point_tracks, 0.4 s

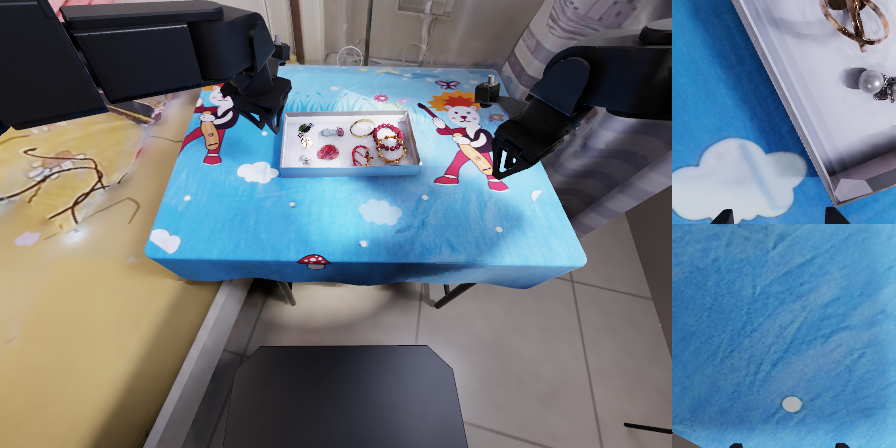R 283 -92 454, 1 50 87, 82 -50 28, 28. L -130 -191 528, 2 41 91, 92 34 -17, 30. Base. Camera 469, 0 -50 -87
0: (554.8, 105.9, 0.350)
1: (495.9, 175.3, 0.447)
2: (514.2, 162.6, 0.461)
10: (249.7, 68.0, 0.418)
11: (280.5, 129.1, 0.523)
12: (257.7, 122.0, 0.532)
base: (0.000, 0.000, 0.000)

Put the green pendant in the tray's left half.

0: (554.8, 105.9, 0.351)
1: (495.5, 175.5, 0.447)
2: (514.5, 162.3, 0.461)
10: (231.2, 79.6, 0.398)
11: (265.9, 142.6, 0.501)
12: (243.4, 133.9, 0.511)
base: (0.000, 0.000, -0.001)
